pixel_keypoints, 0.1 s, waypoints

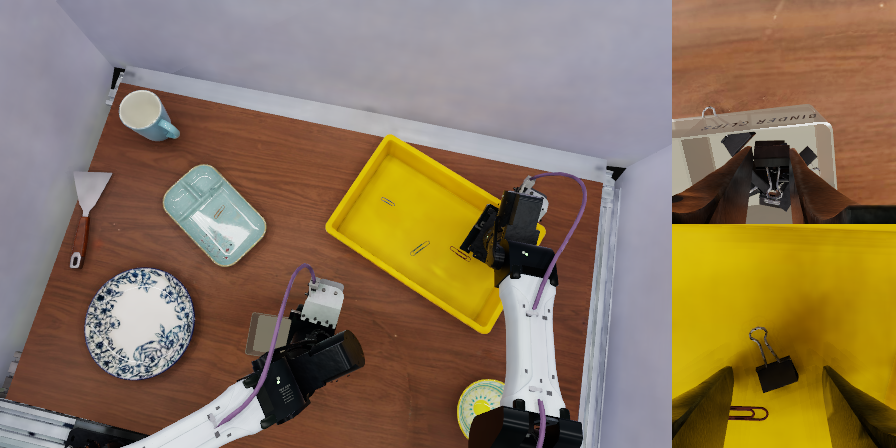R 301 48 870, 21 -15 97, 86 49 -11, 48. L -42 204 807, 12 -31 94, 97 26 -4, 19. Camera 882, 0 -21 -98

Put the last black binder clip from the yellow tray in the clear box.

R654555500630522501661548500 L466720496484662497473658496
